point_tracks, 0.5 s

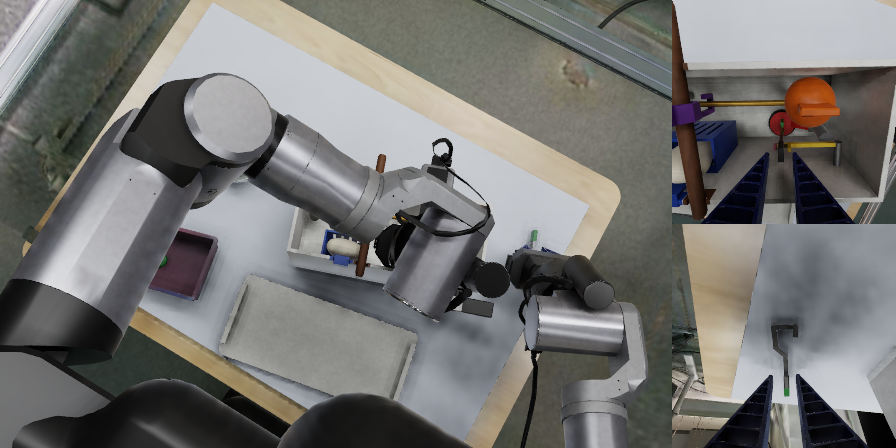R 310 43 1119, 6 -21 98, -99 -16 3, 25. L 115 41 1001, 5 0 100, 98 19 -5, 26. Camera 1125, 0 -20 -98
0: (552.8, 272.6, 1.002)
1: (549.2, 253.7, 1.118)
2: (520.6, 249.1, 1.120)
10: (425.0, 257.8, 0.881)
11: (434.5, 256.7, 1.000)
12: (402.2, 250.5, 1.002)

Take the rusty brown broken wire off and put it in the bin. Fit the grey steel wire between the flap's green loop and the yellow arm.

0: (550.8, 270.4, 1.009)
1: (544.6, 251.9, 1.126)
2: (521.5, 248.2, 1.127)
10: (424.6, 260.0, 0.890)
11: (430.2, 257.3, 1.009)
12: (405.3, 252.5, 1.010)
